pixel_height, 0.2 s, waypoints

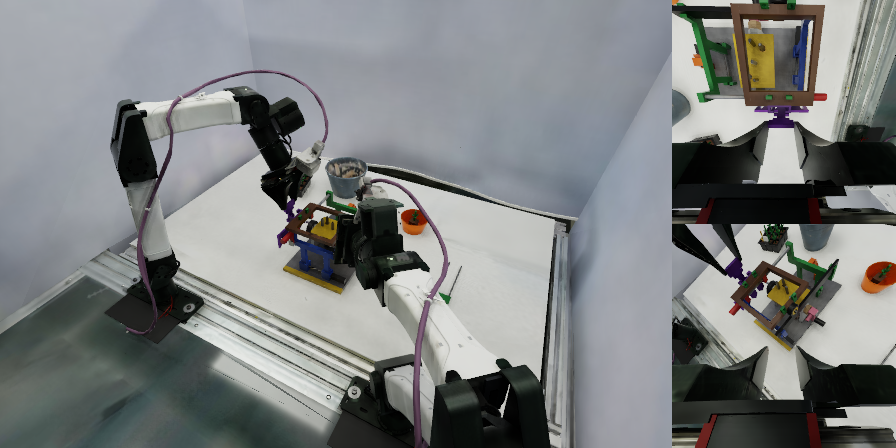R 22 519 553, -27 41 87, 96 21 20, 44. L -120 504 713, 44 87 -24, -47 -1 -89, 42. Camera 692, -1 63 77, 100 1 0

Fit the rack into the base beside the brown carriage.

R348248172500500500501 L291199189501500498458
